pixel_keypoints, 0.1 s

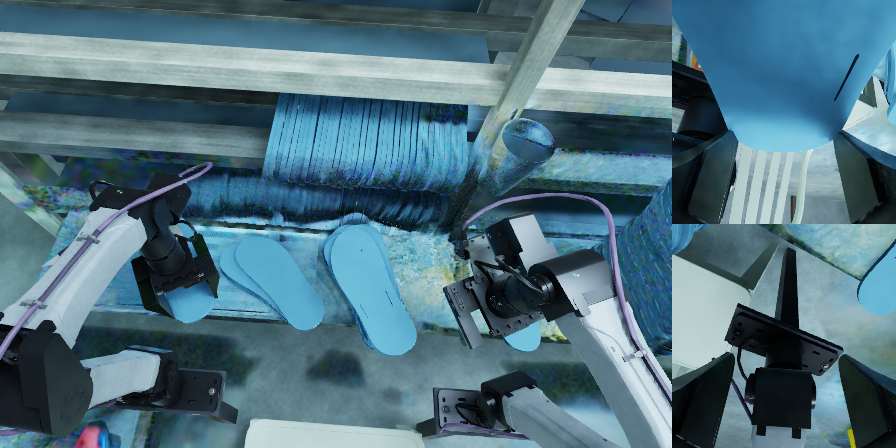R 256 176 690, -12 33 94, 92 -31 23, 86. L -268 142 752, 2 57 82, 88 -40 26, 78. Camera 858, 3 -50 -87

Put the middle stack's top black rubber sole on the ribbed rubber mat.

R668647478605678481661642481 L316566532355602519326618537
